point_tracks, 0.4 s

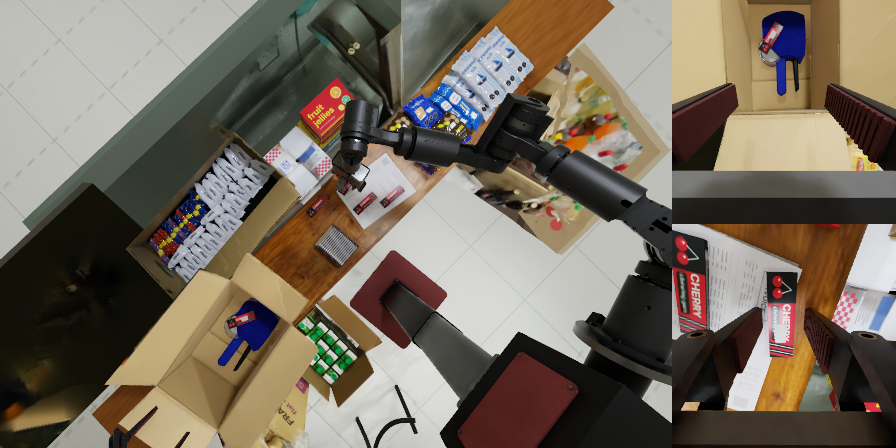R 39 -137 968, 1 5 100, -83 -56 3, 42. L -373 448 668, 21 -24 95, 80 60 -3, 83. Camera 980, 0 -5 -100
0: (349.3, 174.3, 0.848)
1: (355.8, 187.5, 0.967)
2: (340.1, 176.9, 0.969)
10: (123.4, 478.0, 0.555)
11: (188.7, 436.3, 0.667)
12: (153.2, 408.1, 0.670)

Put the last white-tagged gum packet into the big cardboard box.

0: (349.9, 174.7, 0.850)
1: (353.2, 185.8, 0.970)
2: (343.5, 179.1, 0.971)
10: (123.5, 478.0, 0.555)
11: (189.3, 436.7, 0.667)
12: (152.8, 407.7, 0.670)
